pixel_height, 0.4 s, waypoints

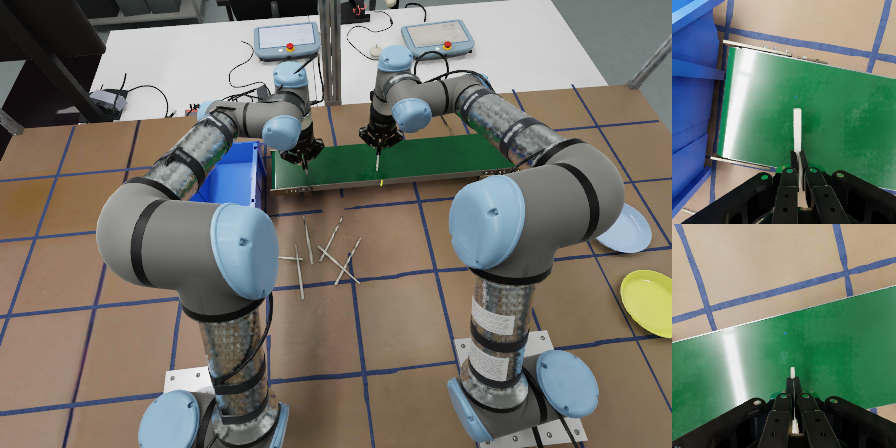R 116 821 684, 0 100 0, 99 0 -13, 4. L -111 818 631, -1 100 0, 95 0 31, 6. Camera 946, -2 89 46, 100 2 0

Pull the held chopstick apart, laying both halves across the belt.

R380150112500483500496 L303165115500517500494
